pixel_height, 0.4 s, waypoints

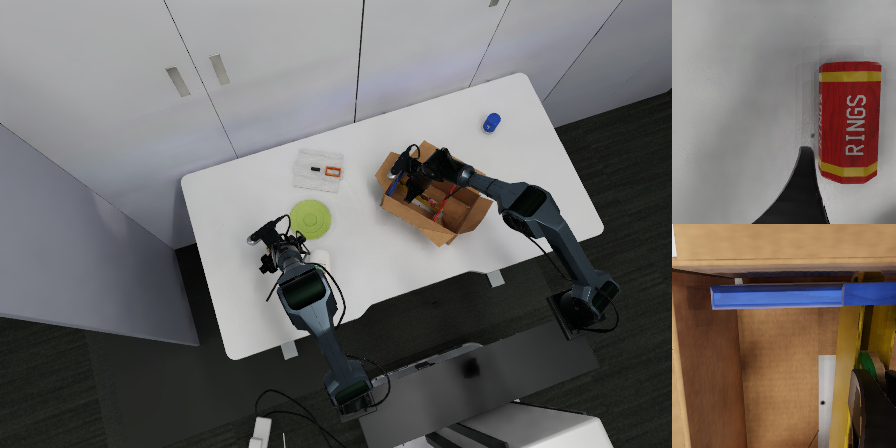R 227 1369 514, -13 99 10, 52 -2 85, 9. L -158 1377 309, -17 96 20, 77 0 64, 61. Camera 1455, 0 96 28, 100 0 0

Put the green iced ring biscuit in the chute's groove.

R412186085501501501497 L280255078500500500501
